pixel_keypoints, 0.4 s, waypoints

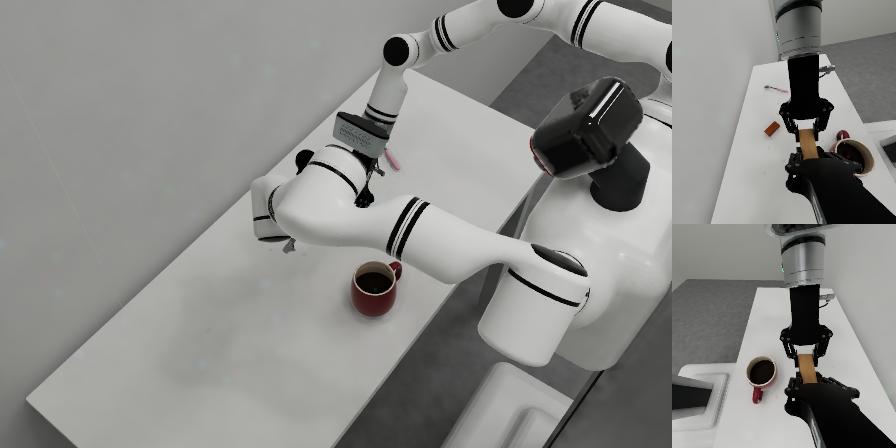R 9 -14 1315, -33 85 42, -80 -49 36, 29. L -12 11 1298, 23 9 97, 80 55 -24, 31. Camera 1199, 0 -60 -80

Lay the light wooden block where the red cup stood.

R527405500519502497492477502 L476499500498513503490504497
